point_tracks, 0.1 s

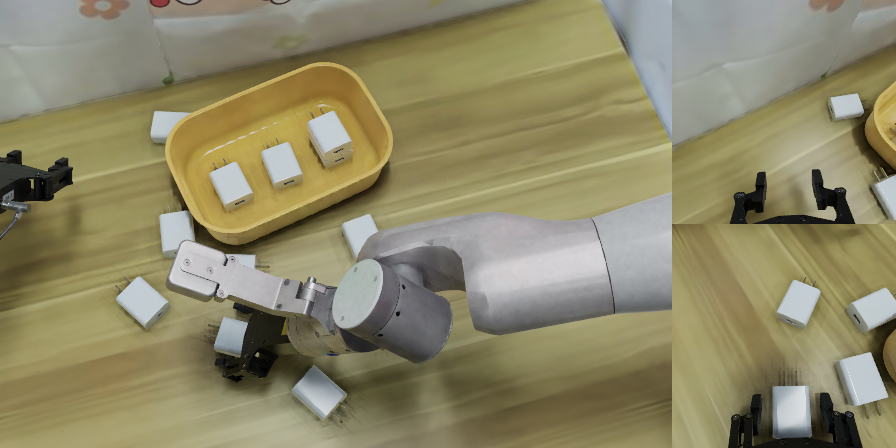R -103 117 835, -59 18 78, 25 -88 39, 57. L -316 -61 830, 12 -34 93, 99 16 -7, 45. Camera 842, 0 -40 -92
0: (302.2, 326.1, 0.741)
1: (227.4, 369.6, 0.820)
2: (249.2, 301.3, 0.851)
10: (-27.3, 201.2, 0.718)
11: (64.8, 170.4, 0.828)
12: (5.7, 161.1, 0.832)

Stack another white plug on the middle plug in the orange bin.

0: (295.8, 327.6, 0.752)
1: (223.5, 369.4, 0.832)
2: (244.2, 304.8, 0.861)
10: (-27.4, 201.2, 0.718)
11: (65.0, 170.5, 0.828)
12: (5.4, 161.1, 0.832)
